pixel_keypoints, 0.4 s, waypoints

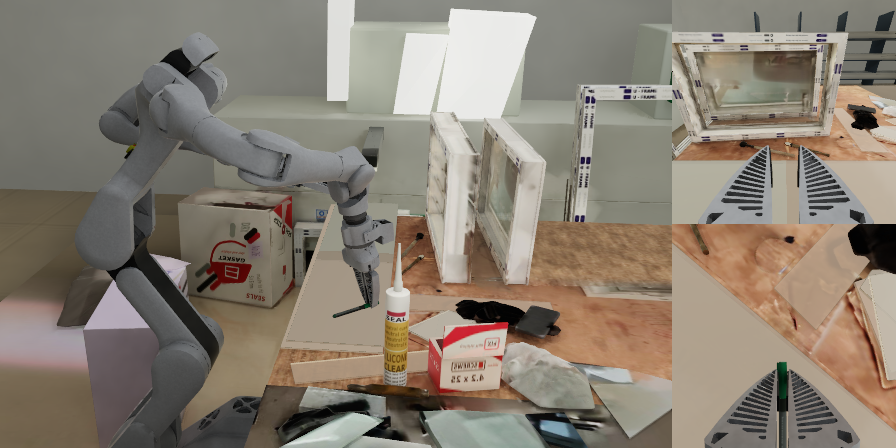R 91 199 1830, 17 88 44, 56 29 -78, 11. L -2 -104 2129, 93 36 3, -10 35 -93, 36. Camera 840, 0 -94 -34

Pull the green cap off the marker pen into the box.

R529545497533602496538606499 L463432493499461490501451494
